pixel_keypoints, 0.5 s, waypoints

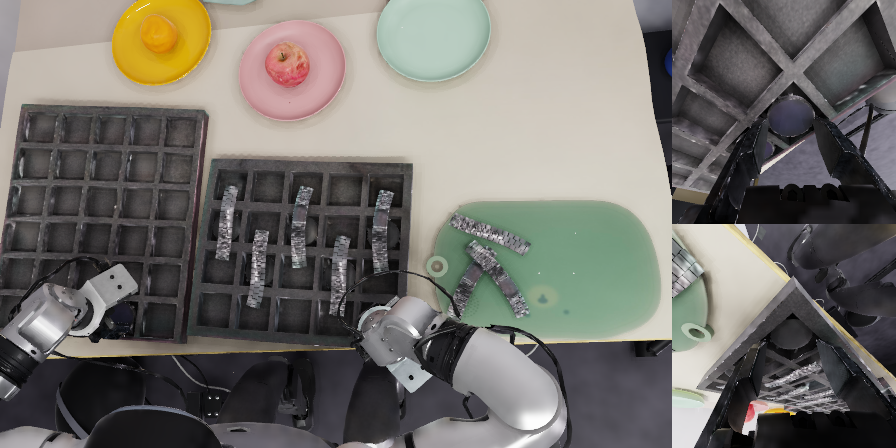R 63 145 812, 4 8 100, -75 66 -2, 55. L -354 152 888, 15 23 96, 66 70 -27, 47. Camera 867, -16 -22 -96

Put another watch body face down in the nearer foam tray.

R564645462559617476511668449 L217621464290654454278609462
